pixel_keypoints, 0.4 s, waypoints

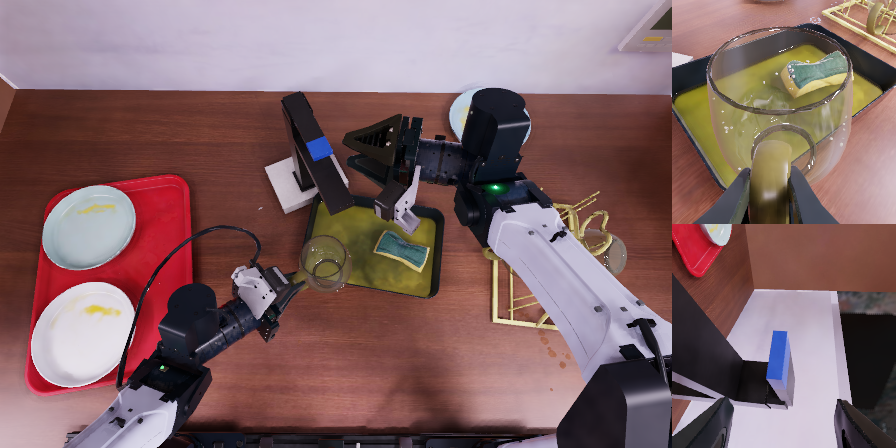R 25 -103 509, -96 -18 22, -13 -39 -91, 47. L -69 98 601, 72 -40 56, 64 70 -32, 17. Camera 707, 0 -36 -93

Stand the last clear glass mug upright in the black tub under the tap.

R602409508520410504515373514 L398637488465583489458569478
